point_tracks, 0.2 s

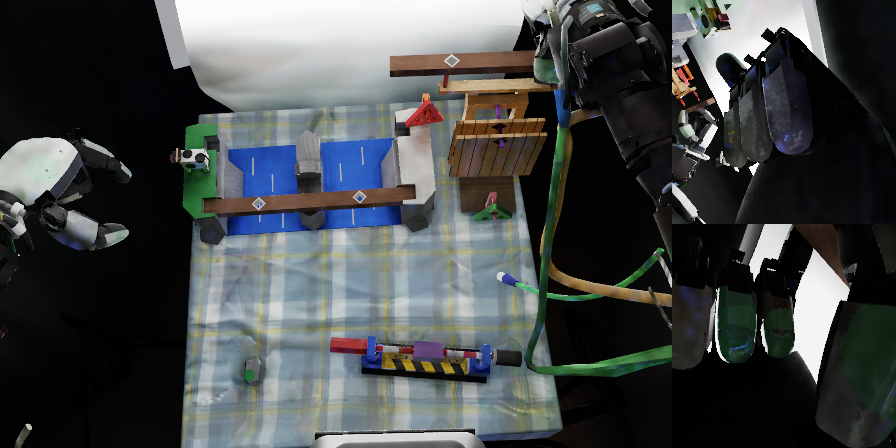R 258 -204 827, -32 33 89, -2 94 -35, 21, tips 51 100 66, 57 56 71, 29 84 -6, 46 77 -14, 60 74 -27. L -277 -27 841, 79 17 59, -1 -96 28, 56, tips 22 -112 81, 27 -33 87, 19 -76 9, 36 -75 -1, 51 -74 -12. Camera 924, -6 -36 -93
0: (609.6, -1.0, 0.721)
1: (542.2, 45.7, 0.835)
2: (545.2, 73.7, 0.820)
3: (0.051, 0.100, 0.066)
4: (0.057, 0.056, 0.071)
5: (0.029, 0.084, -0.006)
6: (0.046, 0.077, -0.014)
7: (0.060, 0.074, -0.027)
10: (15.0, 183.6, 0.770)
11: (119.5, 174.6, 0.852)
12: (114.4, 231.8, 0.831)
13: (0.022, -0.112, 0.081)
14: (0.027, -0.033, 0.087)
15: (0.019, -0.076, 0.009)
16: (0.036, -0.075, -0.001)
17: (0.051, -0.074, -0.012)

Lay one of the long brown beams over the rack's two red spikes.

0: (607.5, 1.6, 0.725)
1: (540.5, 54.7, 0.835)
2: (542.0, 68.3, 0.828)
10: (15.2, 183.5, 0.770)
11: (119.8, 173.0, 0.853)
12: (114.4, 233.5, 0.830)
13: (0.022, -0.111, 0.081)
